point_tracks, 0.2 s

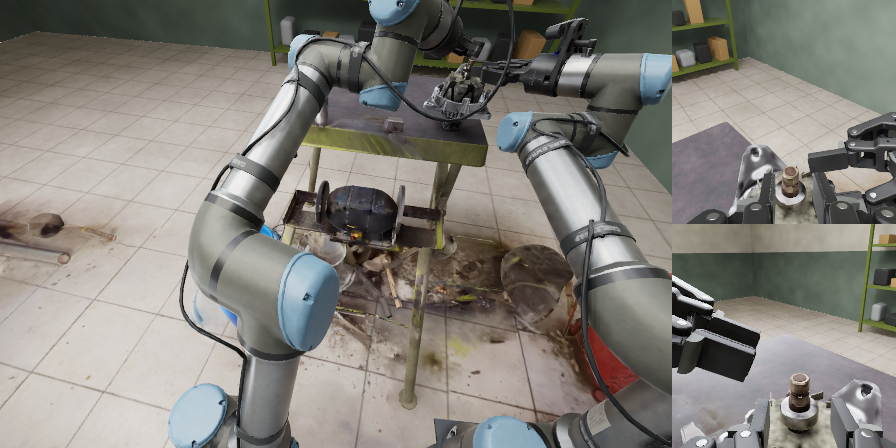R 340 -364 689, -62 -43 65, 78 -45 44, 44. L 292 -386 656, 69 -16 71, 65 57 -50, 28. Camera 1331, 2 -68 -73
0: (535.6, 73.8, 0.610)
1: (473.3, 72.1, 0.674)
2: (488.4, 66.2, 0.703)
10: (443.4, 35.7, 0.571)
11: (476.1, 54.5, 0.643)
12: (457.4, 48.6, 0.668)

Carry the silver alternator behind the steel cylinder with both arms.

0: (534.5, 73.8, 0.612)
1: (472.4, 72.0, 0.676)
2: (487.6, 66.1, 0.704)
10: (442.8, 38.9, 0.577)
11: (475.6, 56.9, 0.649)
12: (456.9, 51.1, 0.674)
